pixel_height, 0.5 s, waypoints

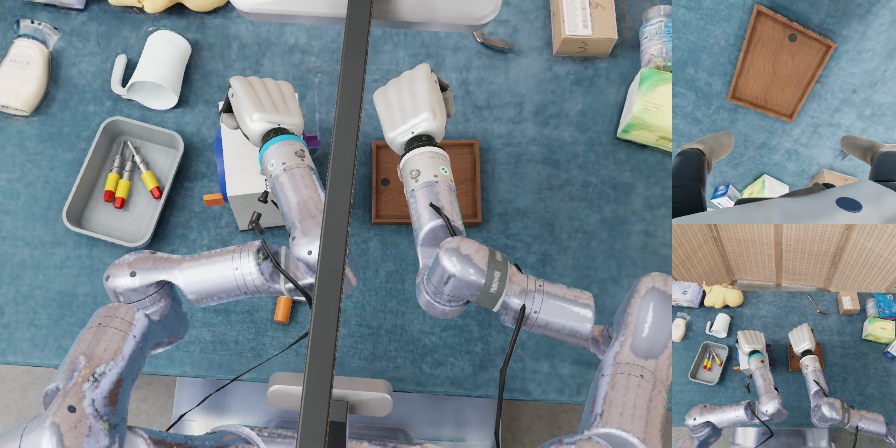R 113 1020 453, 28 95 12, -39 0 92, 84, tips 0 83 131, -9 156 140, -17 88 82, -34 80 76, -54 84 76. L -99 1033 448, -16 99 -1, -13 -1 99, 85, tips -7 80 140, 5 154 147, 12 80 78, 30 77 73, 48 81 67. Camera 1221, 0 95 30, 100 0 0

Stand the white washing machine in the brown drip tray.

R422130201500500500507t500501500i500499500 L251125231499513498506t500500500i500499500m500500500
